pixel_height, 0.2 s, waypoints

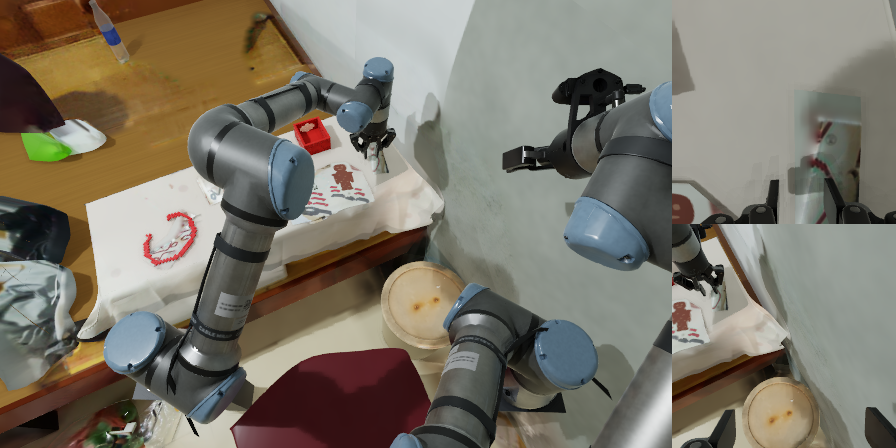R 331 535 424, -1 87 49, 100 3 -2, 87. L 92 937 802, 0 100 0, 99 0 16, 34. Camera 963, -2 86 51, 100 2 0

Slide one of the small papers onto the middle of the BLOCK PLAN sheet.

L371155022500500500501
